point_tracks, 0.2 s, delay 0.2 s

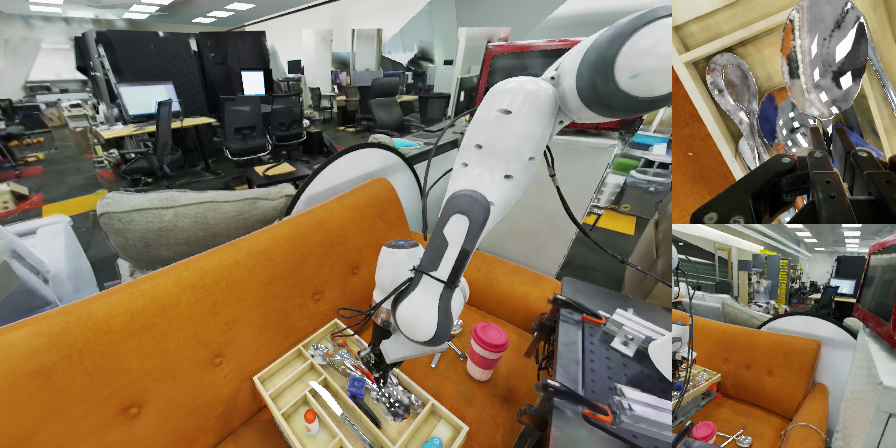R 109 366 644, -8 95 30, -95 3 -32, 12. Camera 907, -3 -87 -50
0: (388.1, 335.6, 0.608)
1: (387.5, 375.7, 0.649)
2: (375.4, 378.5, 0.639)

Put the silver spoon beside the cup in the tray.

0: (385.6, 343.8, 0.643)
1: (382.4, 381.4, 0.683)
2: (375.0, 382.8, 0.677)
